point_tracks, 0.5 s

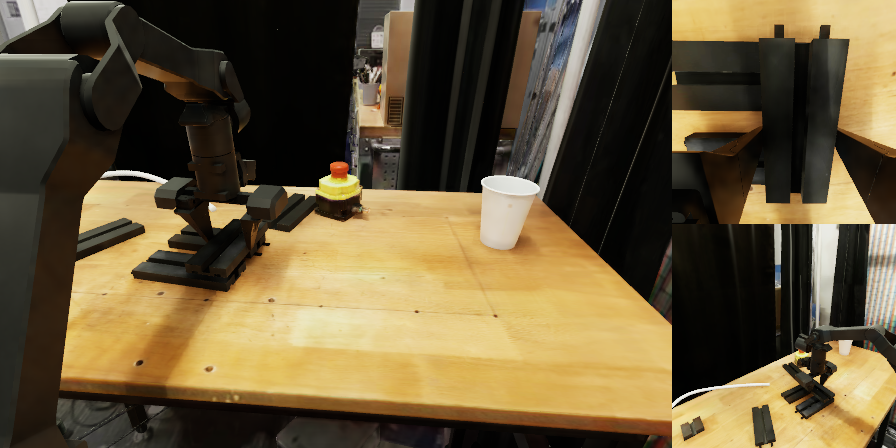R -167 25 600, 1 87 50, 97 10 -20, 59. Camera 325, 1 -90 -43
0: (215.6, 167.3, 0.541)
1: (205.3, 237.3, 0.608)
2: (252.2, 242.9, 0.593)

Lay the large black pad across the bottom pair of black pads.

0: (216.9, 173.6, 0.544)
1: (216.1, 243.6, 0.608)
2: (242.4, 246.9, 0.600)
